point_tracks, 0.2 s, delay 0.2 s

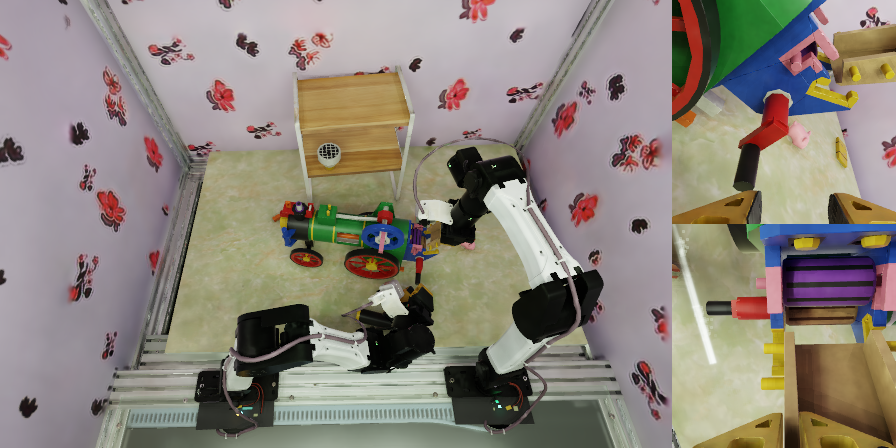R 260 31 855, -16 51 85, 17 -83 53, 5. L 194 159 869, 38 -67 64, 63 -33 -71, 31. Camera 961, -2 -53 -85
0: (469.1, 209.8, 0.754)
1: (445.1, 241.7, 0.848)
2: (445.1, 232.6, 0.862)
10: (403.5, 332.6, 0.792)
11: (424.5, 287.7, 0.851)
12: (408.2, 291.8, 0.887)

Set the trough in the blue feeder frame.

0: (468.7, 211.0, 0.757)
1: (444.2, 241.0, 0.854)
2: (444.3, 233.9, 0.864)
10: (403.5, 332.6, 0.792)
11: (424.5, 287.7, 0.851)
12: (408.2, 291.8, 0.886)
